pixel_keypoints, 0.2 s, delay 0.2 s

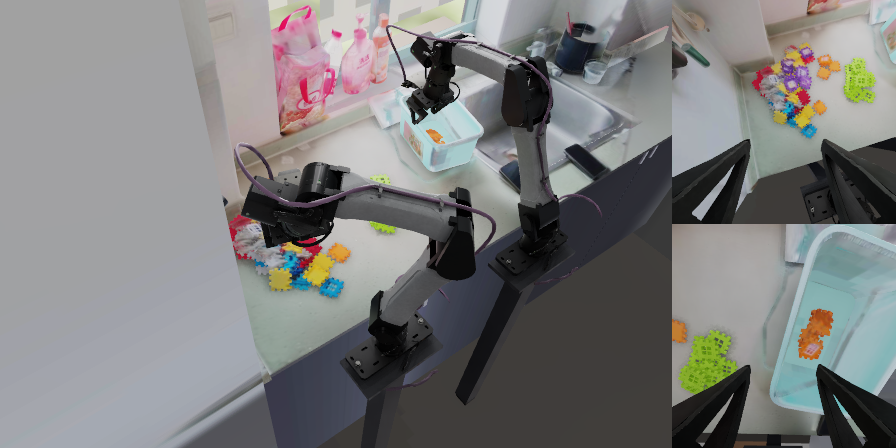R 247 -303 1485, -12 51 85, 78 -48 39, 67. L -87 2 1042, -20 7 98, 95 -23 21, 72. Camera 1093, 1 -65 -76

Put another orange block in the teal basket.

R590304471569368467587339477 L464494500477495499435510501
